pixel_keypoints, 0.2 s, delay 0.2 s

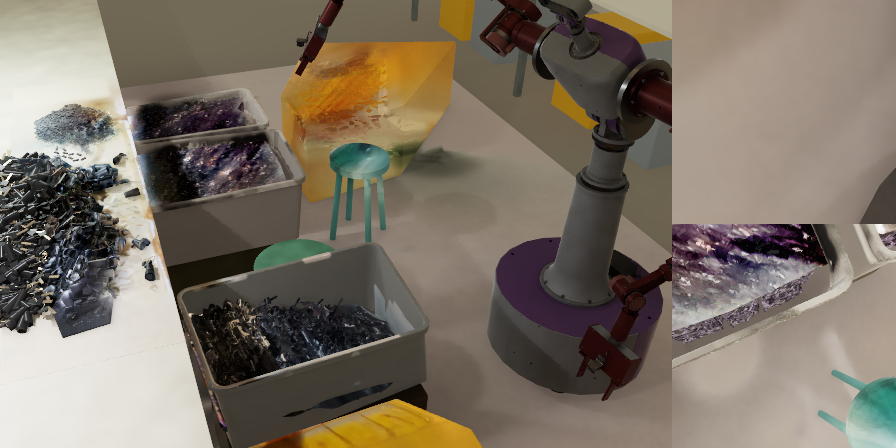R -120 -554 2465, -47 66 59, 10 -62 78, 92. L 745 465 2053, -22 86 46, -46 -51 73, 92. Base. Camera 1077, 0 -83 -56

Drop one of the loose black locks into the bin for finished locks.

R481221500 L772691500742720500769759500 B519494516
